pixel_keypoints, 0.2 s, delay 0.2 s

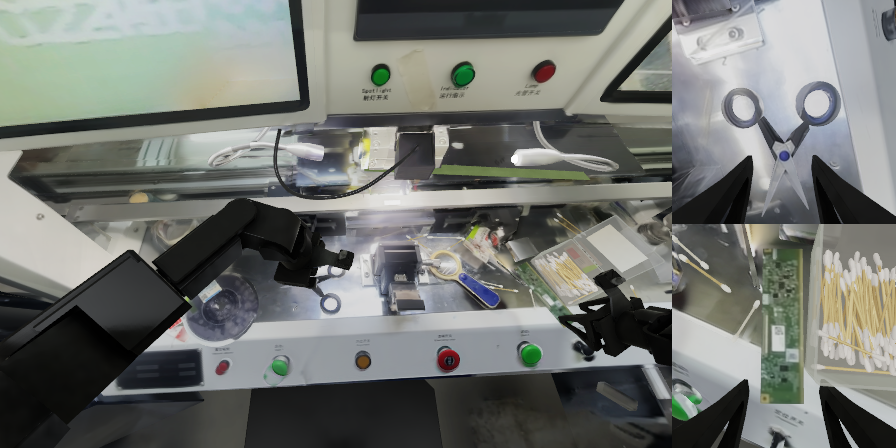R 484 182 604, -22 5 97, 89 -40 22, 55. L -46 105 611, 27 53 80, -22 85 -49, 45. Base. Camera 642, 0 -50 -87

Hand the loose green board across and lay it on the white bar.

R811661500723648499751620501 L451535499470599498479551502 B500500500
